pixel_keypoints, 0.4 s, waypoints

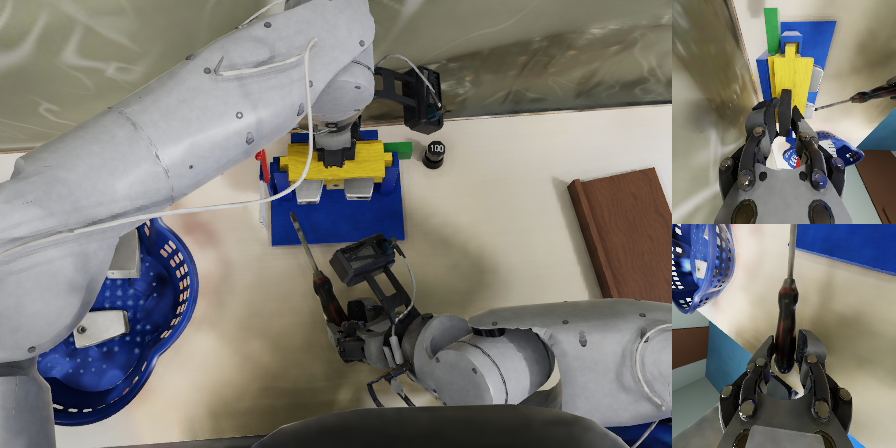R 8 126 838, -59 -5 80, 78 -29 56, 30. L -2 -93 816, 3 23 97, 5 97 -23, 15. Camera 908, 0 -28 -96

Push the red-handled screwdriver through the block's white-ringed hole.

R586700539505649524516649508 L494331507498402508497379504
